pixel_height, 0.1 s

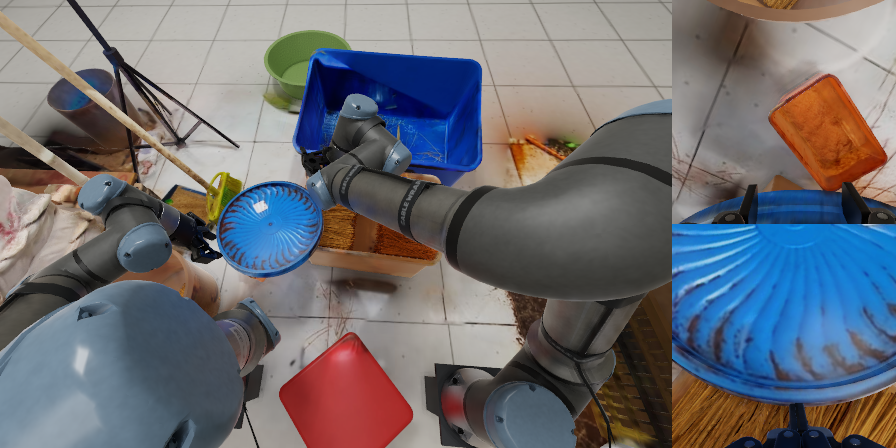R -57 702 423, -32 92 -21, -43 5 90, 0. L -350 697 283, 24 97 6, -43 5 90, 61. Camera 1015, -2 89 45, 100 3 0

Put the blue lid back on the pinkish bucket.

R316204313500497501500 L211251317501498499499
